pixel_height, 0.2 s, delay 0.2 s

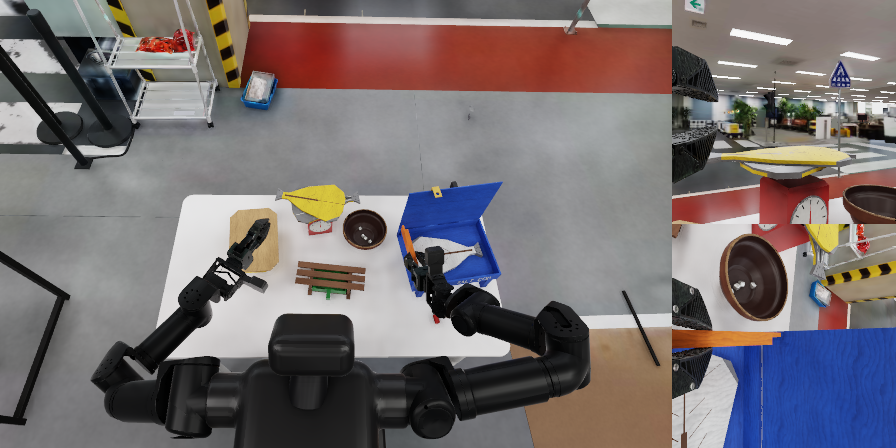R 280 1194 565, -13 58 81, 99 -1 17, 16. L -199 1136 649, 50 -1 87, 1 100 0, 25. Camera 1374, 2 87 49, 100 -2 0

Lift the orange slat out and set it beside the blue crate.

R404264182500501501484 L267222238500500500501
